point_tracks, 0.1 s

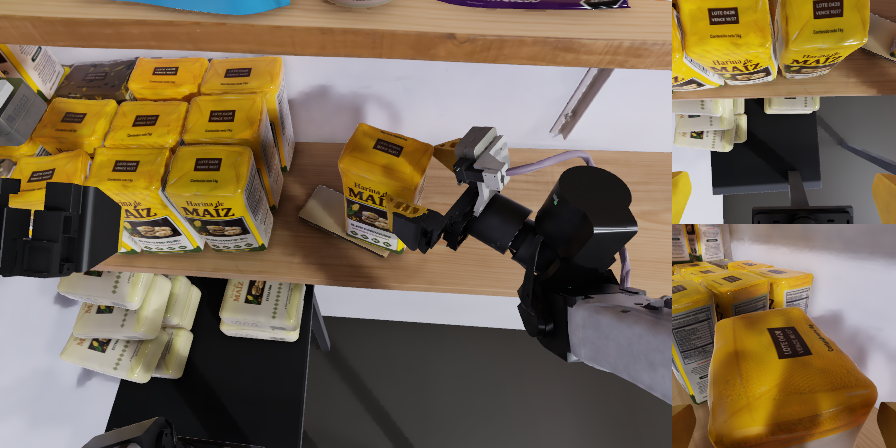R 102 -58 474, -75 -51 42, 66 -67 35, 93. L -240 -1 322, 12 4 99, 99 7 -12, 94. Camera 569, -6 -50 -87
0: (508.2, 227.5, 0.424)
1: (390.4, 207.5, 0.455)
2: (443.1, 150.3, 0.494)
10: (-142.0, 213.3, 0.202)
11: (113.8, 227.5, 0.315)
12: (-7.9, 218.2, 0.328)

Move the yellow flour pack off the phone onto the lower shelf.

0: (506.2, 227.6, 0.430)
1: (389.9, 208.4, 0.463)
2: (442.6, 152.7, 0.503)
10: (-142.2, 213.3, 0.202)
11: (113.8, 227.5, 0.315)
12: (-8.0, 218.1, 0.328)
